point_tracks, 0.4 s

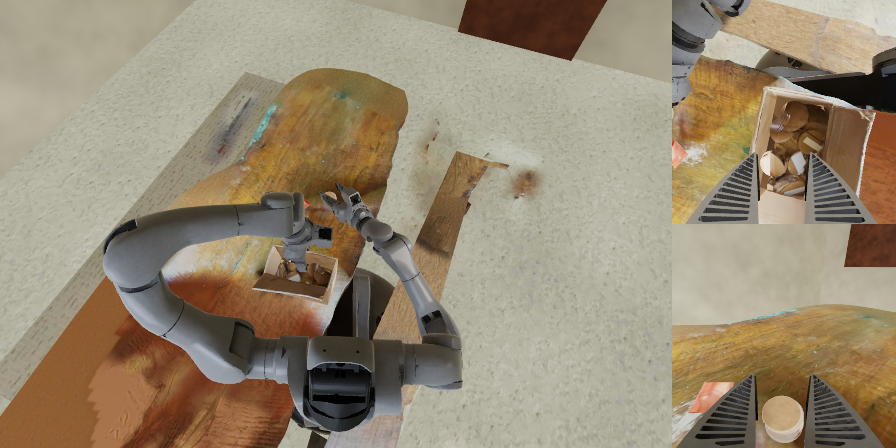R -22 -122 1463, -49 -50 71, 85 -46 26, 60. L -90 103 1173, 6 42 91, -7 91 -41, 56. Camera 1259, 1 -51 -86
0: (346.8, 206.0, 1.378)
1: (320.7, 195.4, 1.453)
2: (339.3, 186.0, 1.474)
10: (299.4, 243.9, 1.064)
11: (303.9, 271.5, 1.157)
12: (306.5, 246.9, 1.189)

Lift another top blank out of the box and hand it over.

0: (346.8, 206.1, 1.378)
1: (320.5, 195.6, 1.453)
2: (339.5, 185.9, 1.474)
10: (316.2, 256.5, 1.112)
11: (317.4, 281.6, 1.206)
12: (322.4, 258.0, 1.236)
